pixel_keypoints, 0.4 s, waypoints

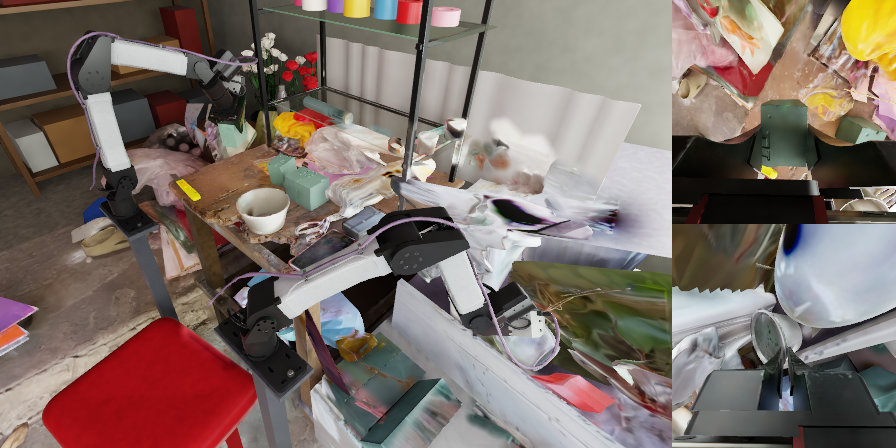R 368 233 973, 48 15 86, -1 99 -16, 6. L -333 -312 1235, 15 27 95, 97 15 -19, 52. Camera 881, 0 -79 -61

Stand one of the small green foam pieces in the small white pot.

R636632482643621483644632485 L377321466408358459393352468
